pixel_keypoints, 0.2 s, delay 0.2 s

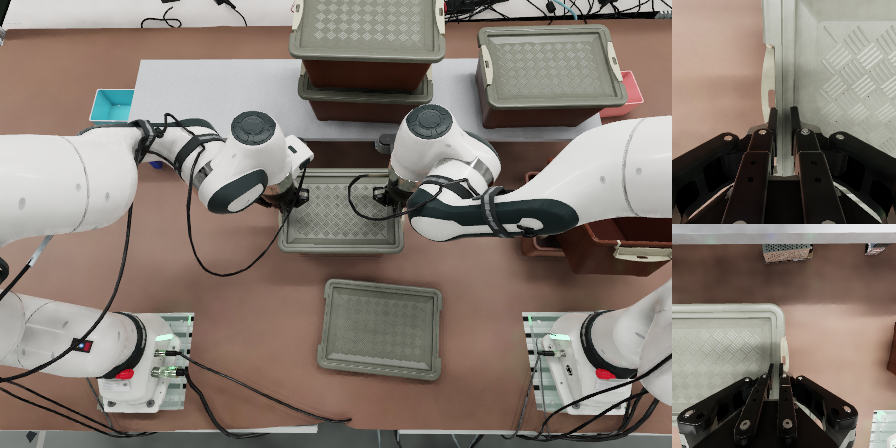R 147 -41 951, 1 33 95, 100 1 -1, 12. L -122 -38 960, 2 33 94, 100 1 -3, 12. Camera 1036, -3 -32 -95

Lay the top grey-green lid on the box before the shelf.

R569444499552475500572475499 L440446500459476500439477500
